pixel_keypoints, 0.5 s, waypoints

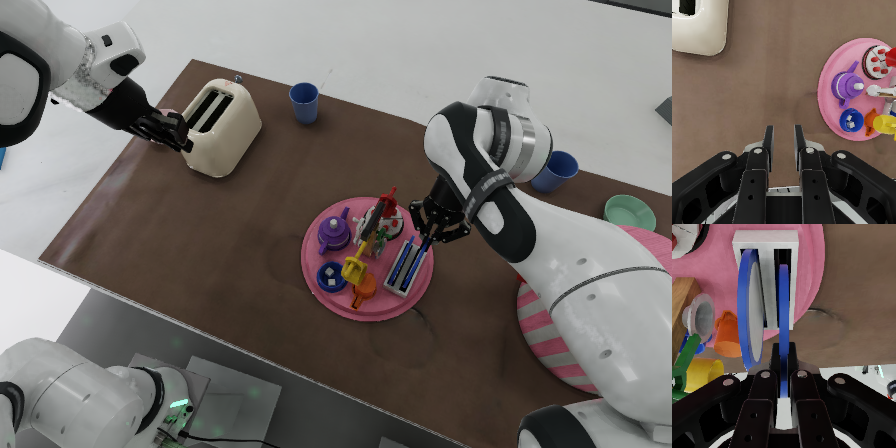R 190 44 770, -23 77 59, 88 43 -22, 7. L -272 -139 640, 30 27 91, 92 15 -35, 21. Camera 859, -1 -43 -90

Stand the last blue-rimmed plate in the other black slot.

R609468525583532522591538524 L290324500354383502338381499
